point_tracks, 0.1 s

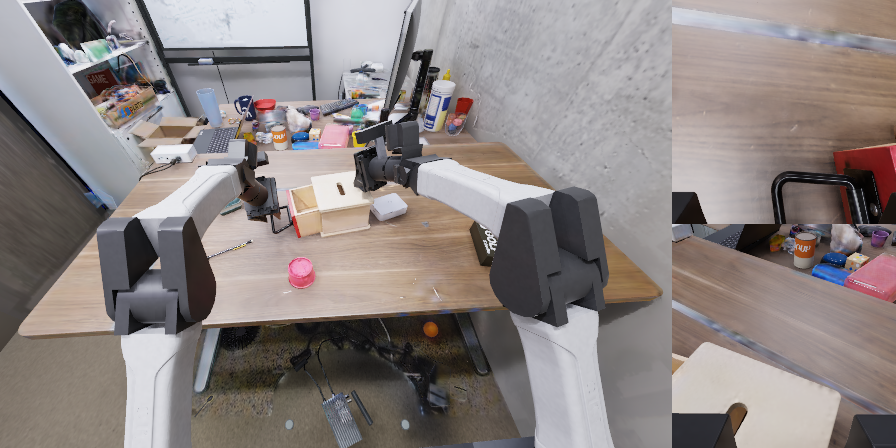R 66 -114 686, -52 -20 83, 80 -44 40, 20. L -183 -16 702, 9 15 98, 98 -21 -5, 37. Camera 542, -1 -69 -73
0: (389.9, 186.6, 0.587)
1: (354.1, 186.1, 0.678)
2: (365.1, 180.7, 0.694)
10: (254.9, 209.5, 0.584)
11: (281.8, 216.3, 0.701)
12: (262.6, 220.6, 0.704)

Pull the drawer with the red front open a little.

0: (389.9, 189.9, 0.593)
1: (354.9, 190.0, 0.686)
2: (365.7, 184.8, 0.702)
10: (255.8, 211.9, 0.589)
11: (282.6, 218.9, 0.705)
12: (263.3, 223.2, 0.708)
